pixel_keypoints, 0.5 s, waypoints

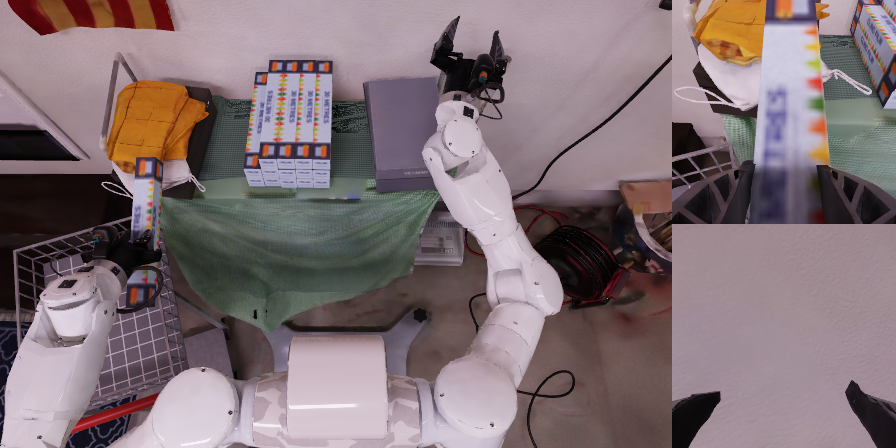R 273 -379 850, 25 -94 21, 94 29 20, 88. L -411 21 903, 1 -48 88, 100 -1 -1, 37. Camera 1024, 0 -38 -93

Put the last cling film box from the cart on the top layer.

L355440542377415542368415542
